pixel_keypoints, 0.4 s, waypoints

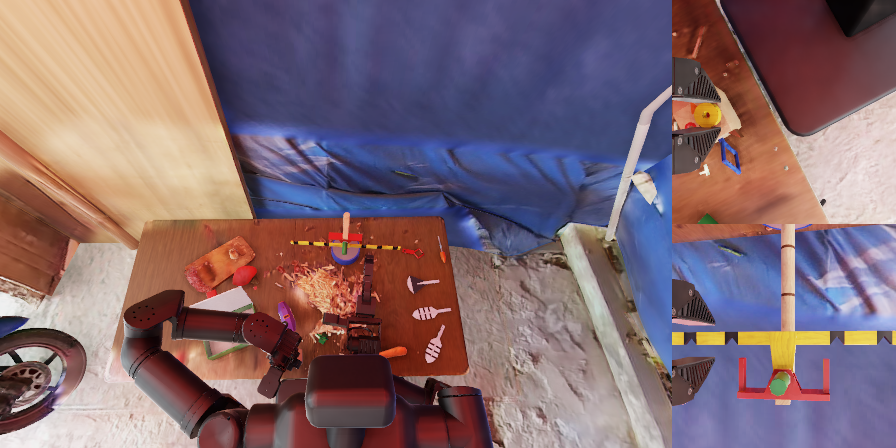R 104 115 1092, 11 -89 44, -1 -44 -90, 32. L -149 441 1124, 2 45 90, -89 -39 21, 24. Camera 1268, -1 -44 -90

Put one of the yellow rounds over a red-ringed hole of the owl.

R530610501532559505533549497 L449697505452701502456705507
